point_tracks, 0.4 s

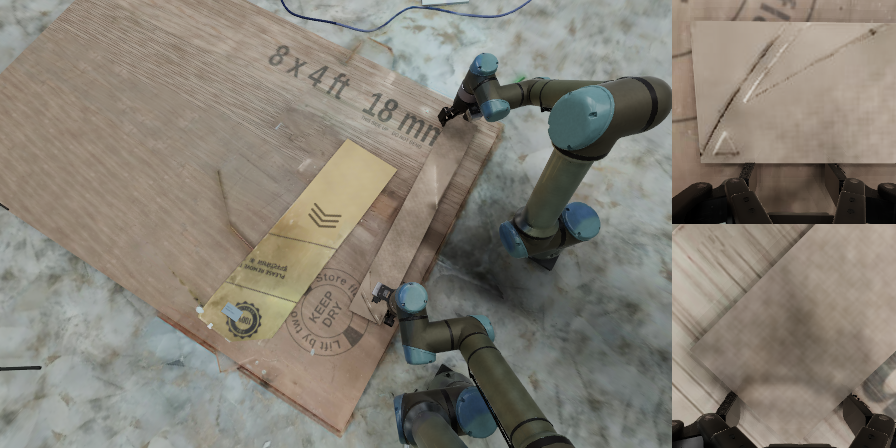R 451 -392 1372, 0 28 96, -96 27 -8, 87. L 188 269 1171, 0 28 96, 48 -84 24, 61. Camera 1212, 0 -28 -96
0: (464.2, 102.9, 1.257)
1: (466.4, 118.4, 1.377)
2: (440.3, 125.3, 1.368)
10: (399.5, 303.7, 1.056)
11: (398.7, 295.0, 1.181)
12: (387.8, 317.2, 1.161)

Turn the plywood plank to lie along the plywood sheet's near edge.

0: (465.8, 104.1, 1.256)
1: (467.9, 119.8, 1.376)
2: (441.6, 126.3, 1.367)
10: (397.5, 303.6, 1.055)
11: (397.1, 295.1, 1.181)
12: (385.8, 317.3, 1.161)
